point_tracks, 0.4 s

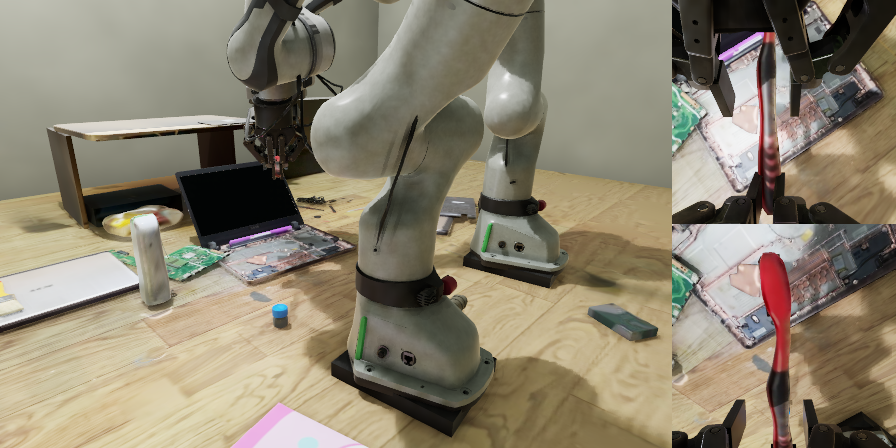R -140 -138 987, 6 99 -10, 99 -4 13, 45. L -126 -112 926, -2 80 60, 99 -5 10, 12. Camera 437, 0 -95 -32
0: (273.2, 114.5, 0.999)
1: (261.1, 164.9, 0.982)
2: (289.5, 164.2, 0.991)
10: (274.1, 120.2, 0.854)
11: (285.1, 172.1, 0.927)
12: (270.5, 172.6, 0.924)

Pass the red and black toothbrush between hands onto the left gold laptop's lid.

0: (273.9, 114.4, 1.004)
1: (261.8, 164.6, 0.988)
2: (289.9, 163.9, 0.995)
10: (273.4, 121.1, 0.851)
11: (281.6, 173.2, 0.924)
12: (272.3, 173.5, 0.922)
